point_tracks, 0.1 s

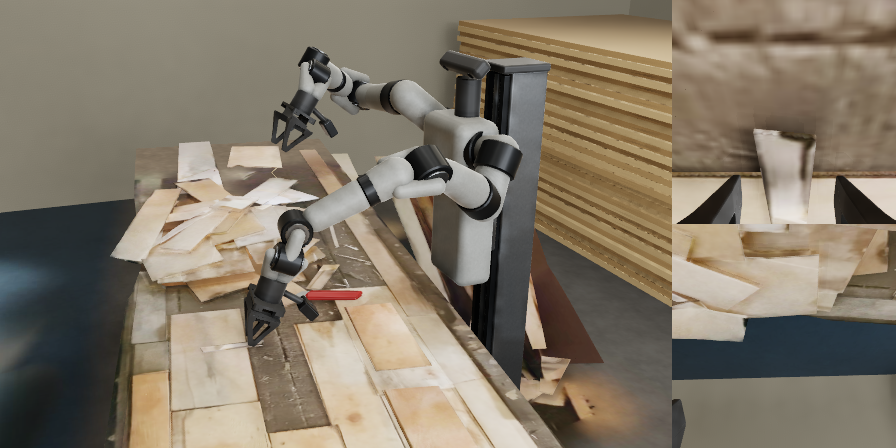R -133 -196 1909, -51 86 9, 34 30 -89, 89. L -170 227 1595, -37 90 23, 21 32 -92, 38. Camera 781, 0 -94 -34
0: (305.9, 99.6, 1.898)
1: (274.9, 138.4, 1.958)
2: (287.3, 147.6, 1.861)
10: (272.6, 283.8, 1.567)
11: (253.5, 342.8, 1.568)
12: (250.3, 329.8, 1.621)

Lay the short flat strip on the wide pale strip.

10: (272.6, 283.8, 1.567)
11: (253.7, 343.0, 1.568)
12: (250.4, 329.8, 1.622)
